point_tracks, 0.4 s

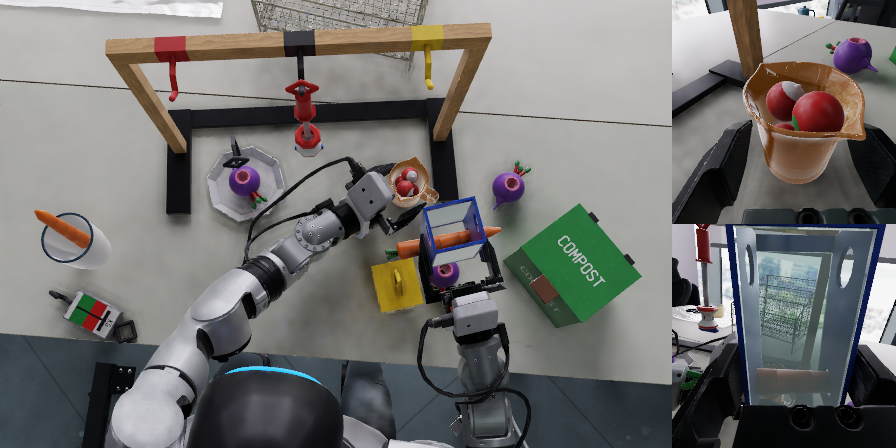R 142 15 781, -23 -97 6, 97 -23 -6, 60. L 107 -55 944, 82 -44 37, 53 82 -20, 65. Camera 927, 0 -25 -97
0: (473.1, 331.1, 0.774)
1: (418.7, 243.7, 0.783)
2: (481.8, 229.1, 0.778)
10: (341.9, 222.3, 0.900)
11: (422.8, 210.3, 0.936)
12: (391.3, 164.6, 0.953)

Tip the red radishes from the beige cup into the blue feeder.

0: (473.1, 331.1, 0.774)
1: (434.9, 239.9, 0.782)
2: (465.6, 232.8, 0.780)
10: (338.1, 215.6, 0.902)
11: (420.0, 210.0, 0.936)
12: (392.1, 162.7, 0.955)
